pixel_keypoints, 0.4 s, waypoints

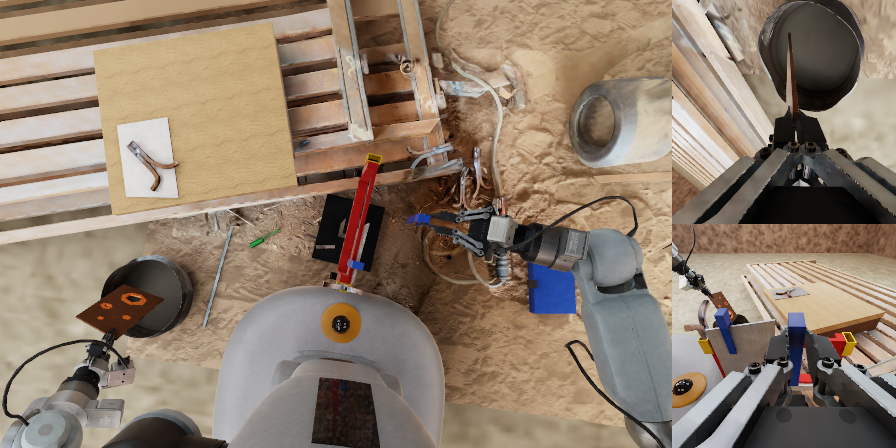R 162 -8 727, -95 -22 22, 24 -97 7, 14. L -513 248 923, -16 -38 91, -29 90 32, 4. Camera 1233, 0 -8 -100

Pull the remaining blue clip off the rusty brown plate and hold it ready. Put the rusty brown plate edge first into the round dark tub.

R657515500588501501590485499 L255719500274666498275658500
